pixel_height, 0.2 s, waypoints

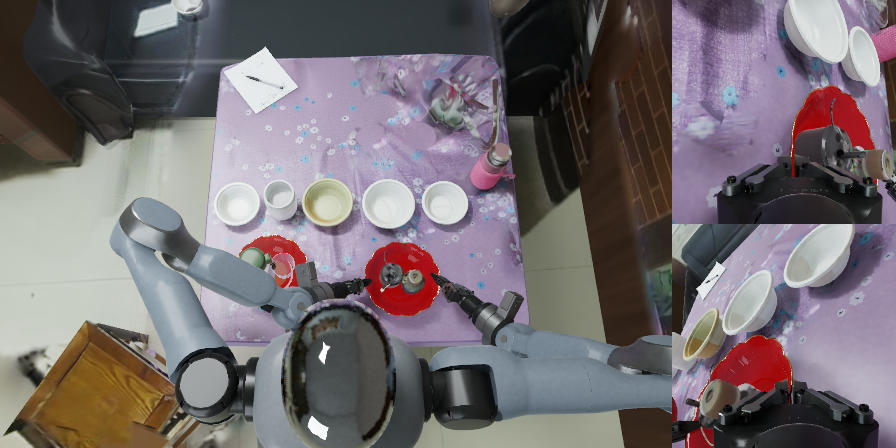R 267 1283 271, -52 54 66, 74 68 3, 5. L 90 1282 255, 63 69 34, 73 -68 3, 4. Camera 1330, 0 95 31, 100 0 0

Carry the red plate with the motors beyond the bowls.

R434274050500500500496 L369280049500499500496
